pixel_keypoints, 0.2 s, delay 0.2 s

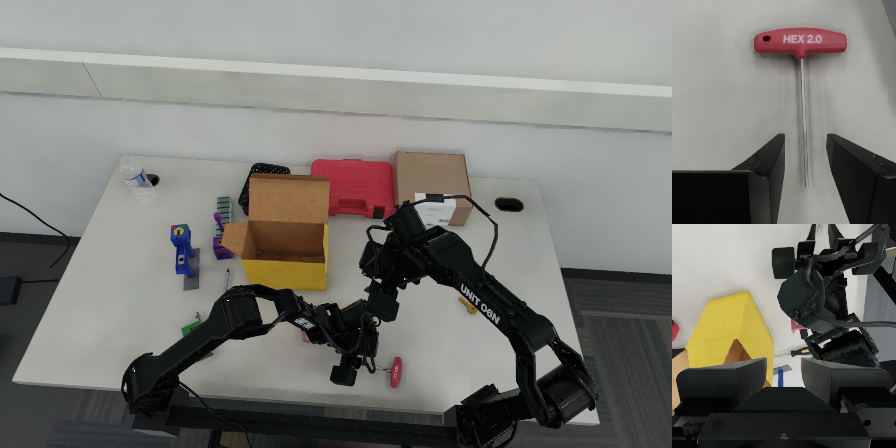R 76 127 877, -49 35 80, -31 78 -54, 30. L 71 351 1073, 48 59 64, -26 80 -54, 24. Camera 1136, 2 -55 -84

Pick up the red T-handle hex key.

R570566500538572502532605498 L507673503526715501531687505
